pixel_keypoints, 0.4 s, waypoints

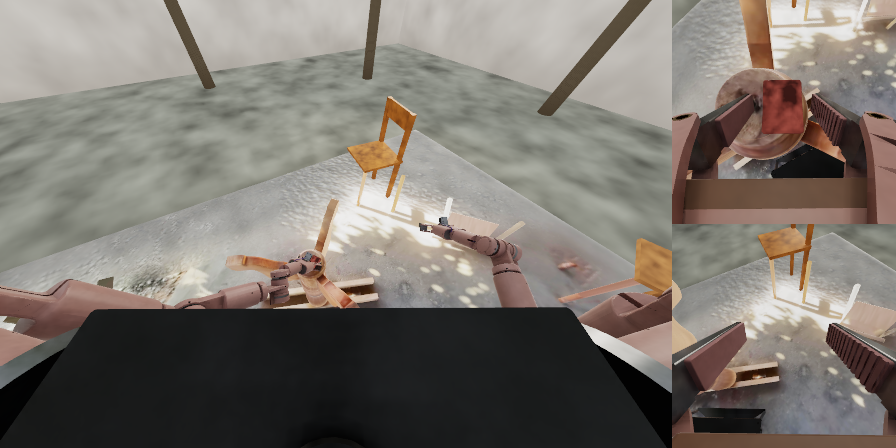R 436 5 882, -3 -18 98, 100 2 3, 81. L -112 189 956, 25 6 97, 90 36 -26, 64. Base. Camera 1657, 0 -59 -81

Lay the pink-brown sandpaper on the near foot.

R607510500582501500603502500 L470559499484559501473550497 B500500500
